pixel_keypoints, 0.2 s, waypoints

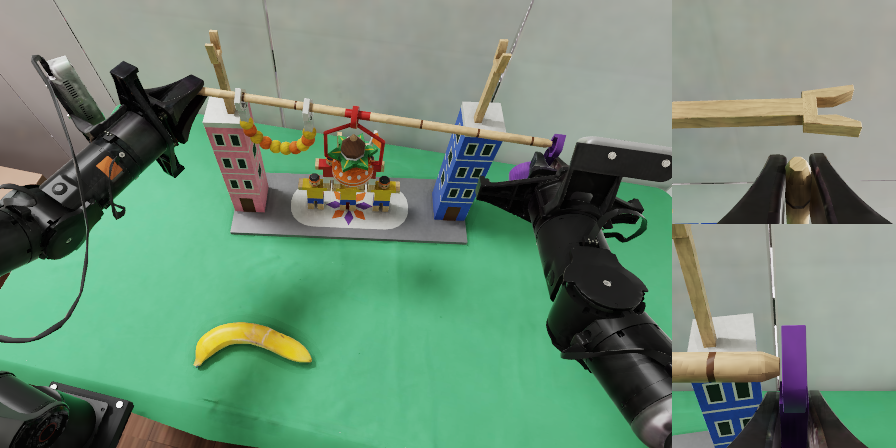R 247 -71 525, 18 -62 76, 98 16 -10, 10. L -176 -164 543, 53 -73 43, 0 -51 -86, 10. Camera 724, 0 -51 -86

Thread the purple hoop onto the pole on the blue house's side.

R722504497693407498710412500 L287398501355292508360310493
